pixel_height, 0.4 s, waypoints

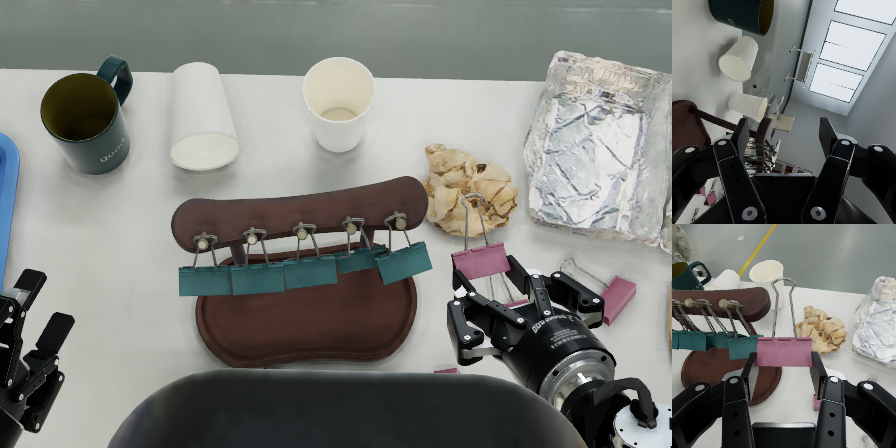R 138 963 308, -34 57 75, 94 16 30, 50. L -255 937 278, 33 22 92, -15 -95 29, 67. Camera 1149, 0 94 35, 100 0 0

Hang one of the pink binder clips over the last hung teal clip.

R462276199506504495458 L048300213500500500501
